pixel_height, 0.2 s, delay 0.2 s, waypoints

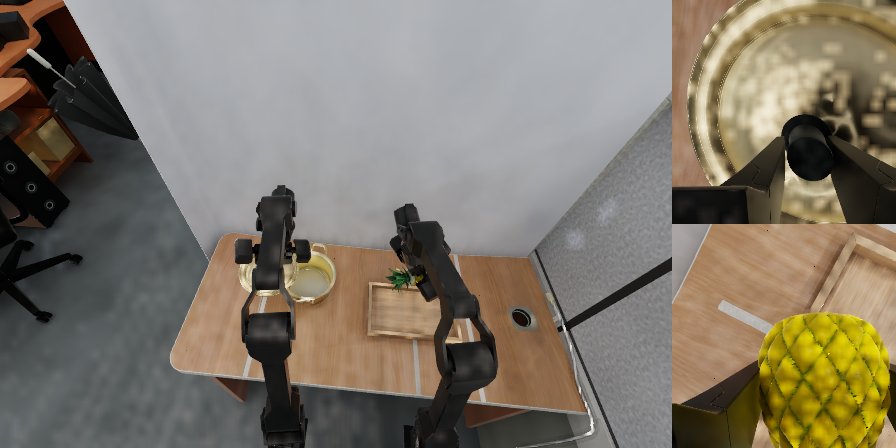R 246 745 422, 31 94 16, 40 3 -92, 50. L -161 730 434, -30 95 1, 93 29 21, 18. Camera 880, 2 78 62, 100 -3 0

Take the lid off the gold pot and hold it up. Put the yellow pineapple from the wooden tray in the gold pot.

R375257155499442499459 L227279160500464500482
